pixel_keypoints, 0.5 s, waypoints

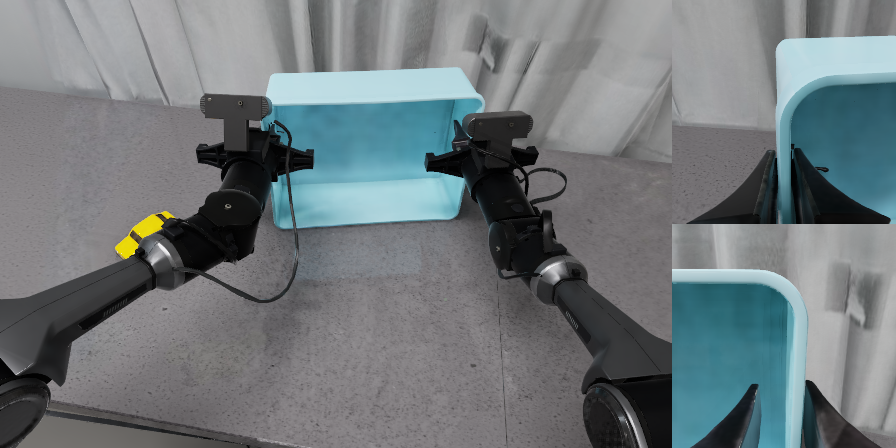R 198 -146 714, -8 -75 66, 100 -7 5, 22. L -101 -136 695, 8 -59 80, 100 6 -5, 3. Camera 636, 0 -62 -78

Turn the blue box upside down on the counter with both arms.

R660393456616364504643361505 L414425500439364500427363500
